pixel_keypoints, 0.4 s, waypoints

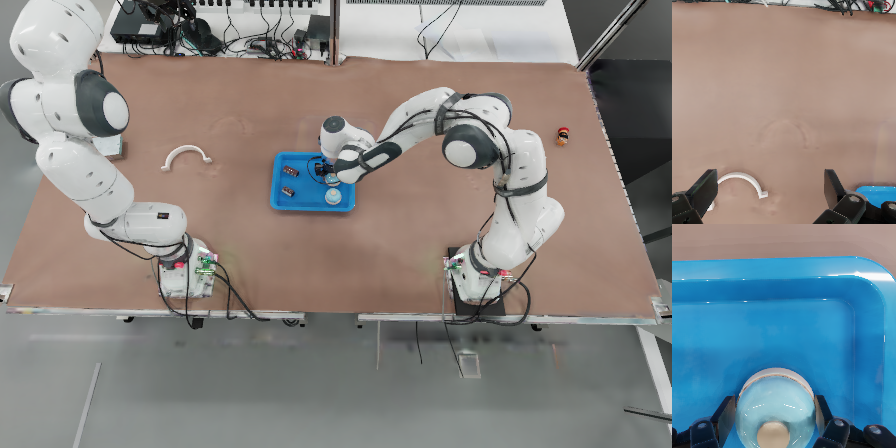R -12 -185 1313, -2 36 93, 100 3 1, 65. L -498 -621 1026, 3 26 97, 100 -4 -2, 84. Camera 1170, 1 -37 -93

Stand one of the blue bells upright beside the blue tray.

R510390442502416447514417446
